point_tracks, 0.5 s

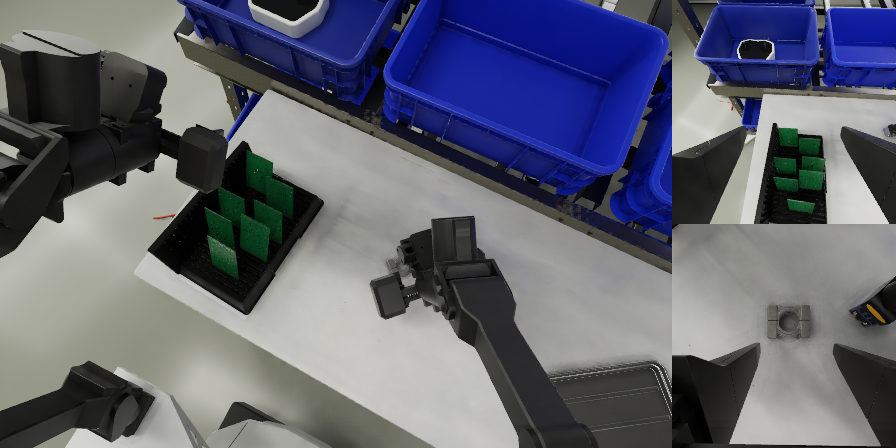R 140 93 748, -14 0 99, 95 -29 13, 67. L -184 -123 525, 31 -41 86, 91 39 -15, 86. Camera 770, 1 -39 -92
0: (442.8, 287.7, 0.629)
1: (393.1, 285.1, 0.742)
2: (439.3, 270.0, 0.754)
10: (110.0, 147.9, 0.422)
11: (222.9, 138.8, 0.517)
12: (148.5, 107.5, 0.533)

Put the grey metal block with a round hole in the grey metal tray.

0: (435.1, 293.0, 0.653)
1: (385.1, 279.8, 0.764)
2: (430.2, 264.4, 0.776)
10: (110.0, 148.0, 0.422)
11: (223.0, 138.8, 0.517)
12: (148.6, 107.6, 0.533)
